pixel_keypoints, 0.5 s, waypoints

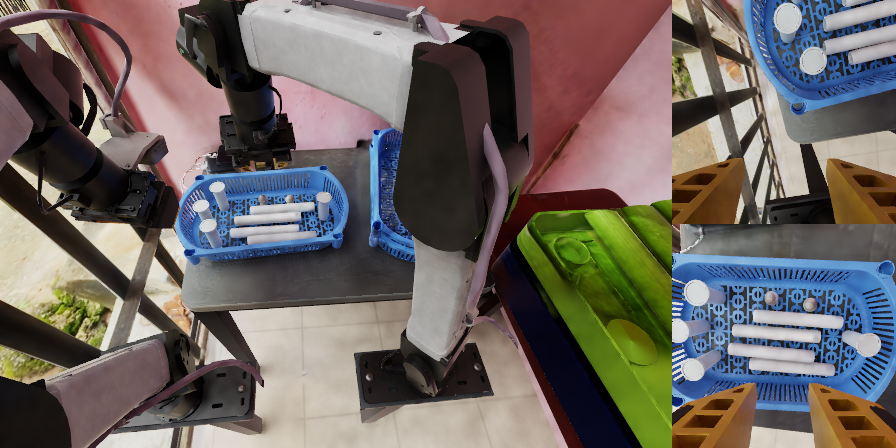R -122 -103 514, -11 35 93, 97 -15 17, 32. L -274 -10 435, -3 38 92, 99 10 -1, 50. Camera 494, 5 -60 -80

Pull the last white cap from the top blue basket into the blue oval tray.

R427314339419400377450394380 L249422500336494500285486500
